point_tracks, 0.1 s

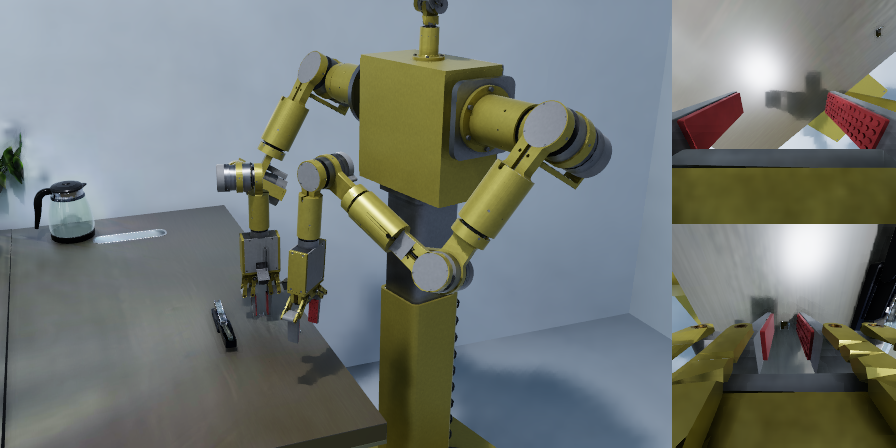R -183 207 1902, -2 91 42, -97 9 -24, 26. L -69 227 1630, -6 93 37, 41 -32 86, 83. Base. Camera 872, 0 -94 -34
0: (260.3, 264.9, 1.852)
1: (270.6, 307.2, 1.908)
2: (252.1, 309.3, 1.897)
10: (306.1, 280.6, 1.585)
11: (314.0, 321.5, 1.674)
12: (292.1, 342.8, 1.586)
base: (0.000, 0.000, 0.000)

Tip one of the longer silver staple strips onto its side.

0: (260.3, 265.4, 1.853)
1: (270.5, 307.6, 1.908)
2: (252.2, 309.7, 1.897)
10: (306.1, 280.6, 1.585)
11: (314.0, 321.6, 1.674)
12: (292.2, 342.8, 1.585)
